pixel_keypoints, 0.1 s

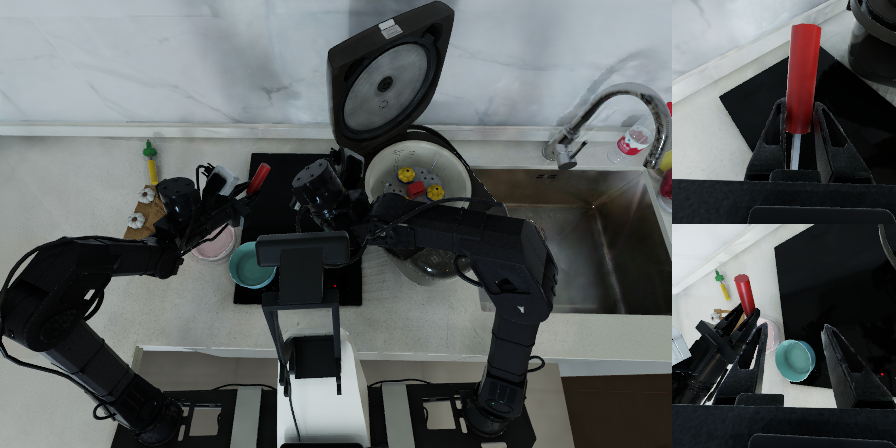R -44 -52 706, -34 -31 89, 83 35 44, 46. L -178 -74 799, 56 -51 66, 78 59 -21, 21. Camera 1116, -1 -39 -92

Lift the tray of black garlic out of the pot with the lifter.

R498486500462449502490467498 L381496499430457498423449492
